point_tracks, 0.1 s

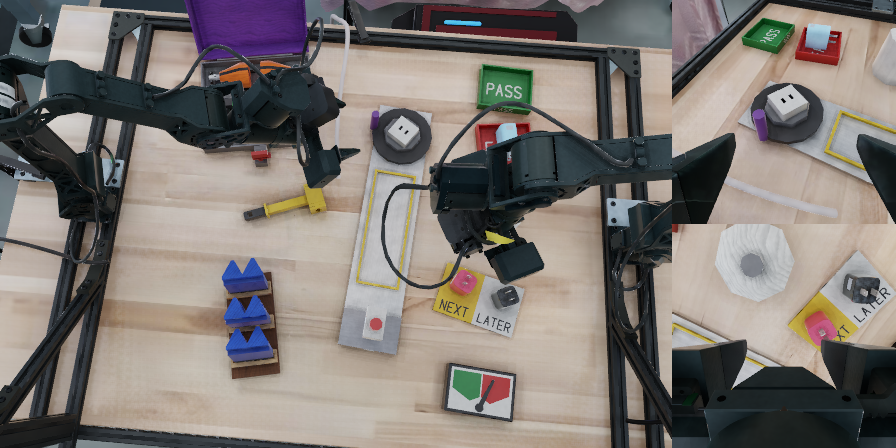R 218 11 861, -3 32 95, 36 89 -29, 63. L 15 -154 920, 79 -7 61, 28 93 -25, 79. Camera 964, 0 -26 -97
0: (505.7, 203.1, 0.747)
1: (469.1, 206.9, 0.873)
2: (492.9, 256.3, 0.849)
10: (282.2, 125.7, 0.846)
11: (353.9, 156.3, 0.908)
12: (336.6, 101.6, 0.933)

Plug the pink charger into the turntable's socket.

0: (492.3, 249.9, 0.776)
1: (451.8, 248.1, 0.900)
2: (491.0, 287.1, 0.884)
10: (282.3, 125.7, 0.846)
11: (354.0, 156.3, 0.907)
12: (336.7, 101.4, 0.932)
